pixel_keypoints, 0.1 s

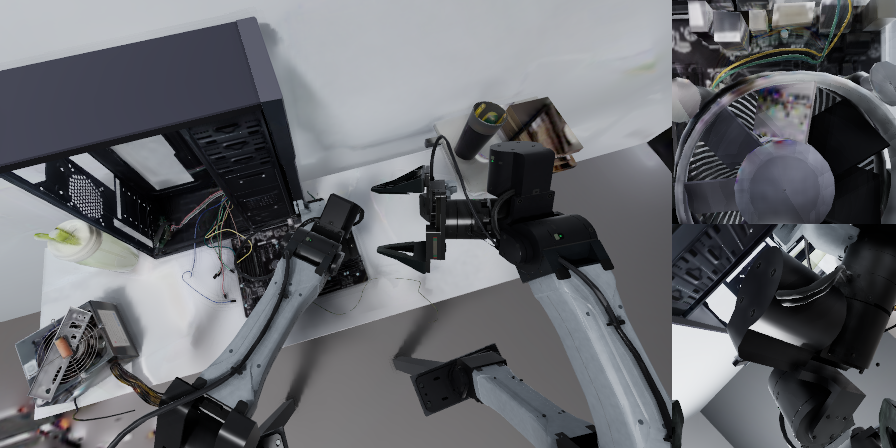R 73 -6 473, -95 0 31, 13 91 39, 98. L -35 50 694, -7 0 100, 96 -26 7, 93. Camera 771, 0 -37 -93

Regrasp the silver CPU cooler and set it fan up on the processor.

R632493501545438501550544500 L490545550506532543467548540
